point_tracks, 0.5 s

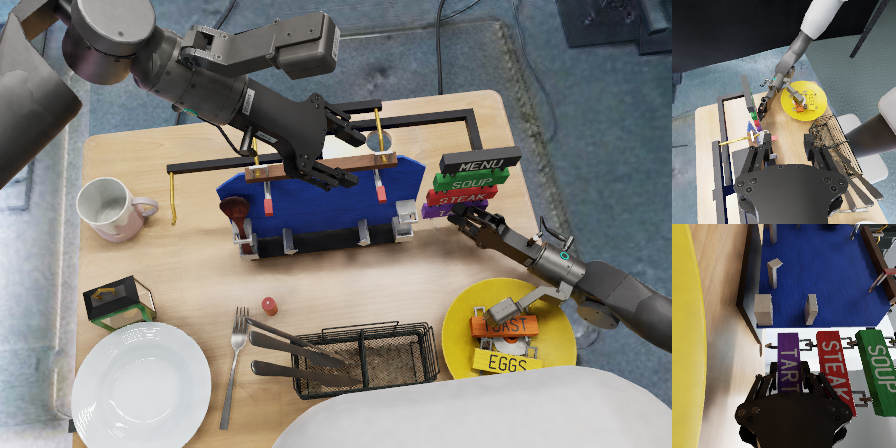R 198 -16 905, -84 -50 20, -1 -37 -93, 30. L 15 -70 592, 79 34 51, -16 92 -37, 43. Camera 912, 0 -36 -93
0: (524.4, 251.9, 0.881)
1: (454.6, 219.8, 0.928)
2: (460.6, 208.1, 0.882)
10: (252.3, 108.1, 0.531)
11: (345.3, 184.5, 0.581)
12: (354.3, 133.2, 0.604)

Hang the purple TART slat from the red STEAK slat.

0: (524.1, 253.4, 0.881)
1: (453.8, 222.0, 0.933)
2: (461.4, 207.9, 0.876)
10: (252.6, 108.1, 0.531)
11: (345.5, 185.0, 0.580)
12: (354.6, 133.0, 0.604)
